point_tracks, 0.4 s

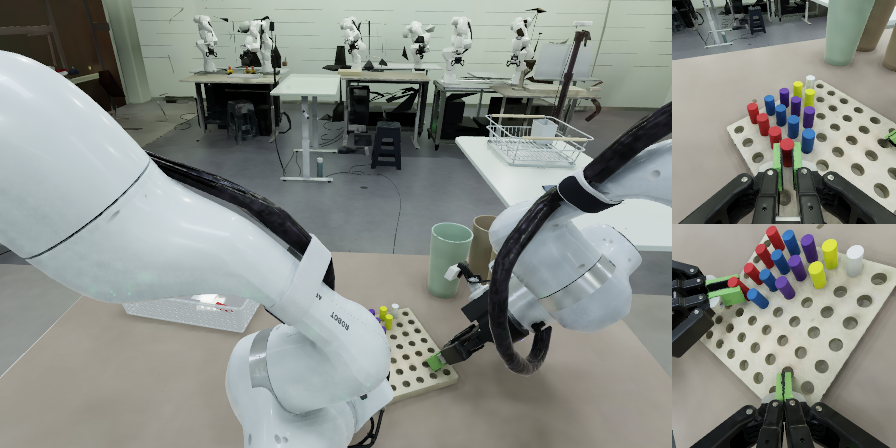R 175 243 676, -66 62 42, 52 -3 85, 0. L 42 226 684, 28 -8 96, 95 16 -27, 12. Camera 565, 1 -88 -48
0: (491.6, 327.0, 0.626)
1: (433.5, 363.6, 0.668)
2: (436.9, 359.8, 0.685)
10: (341.3, 382.6, 0.569)
11: (368.0, 352.7, 0.680)
12: (350.7, 348.3, 0.688)

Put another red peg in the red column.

0: (491.7, 327.1, 0.626)
1: (433.5, 363.7, 0.667)
2: (437.0, 359.8, 0.685)
10: (342.0, 386.3, 0.573)
11: (365.5, 354.9, 0.685)
12: (354.7, 352.1, 0.691)
